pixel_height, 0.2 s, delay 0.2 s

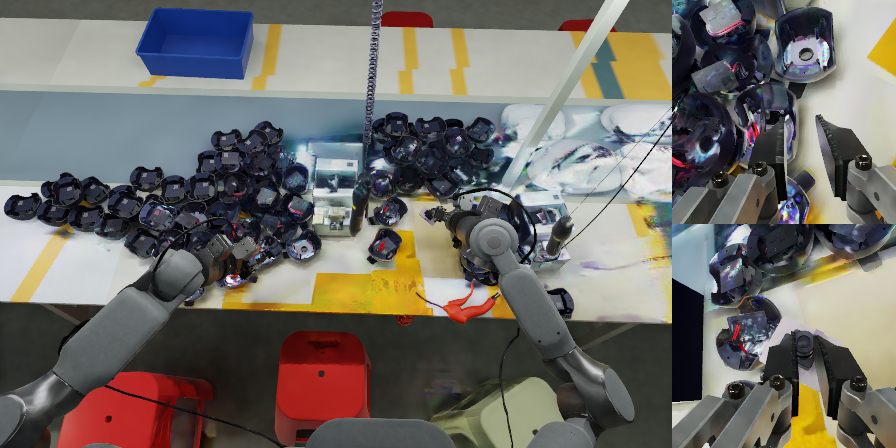R 270 1005 607, -19 74 64, 91 38 -17, 15. L -192 1012 476, 38 79 49, 62 17 -76, 19. Camera 1148, 0 87 49, 100 0 0

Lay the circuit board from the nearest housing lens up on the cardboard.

R435202082498500458485 L258255102506494544499
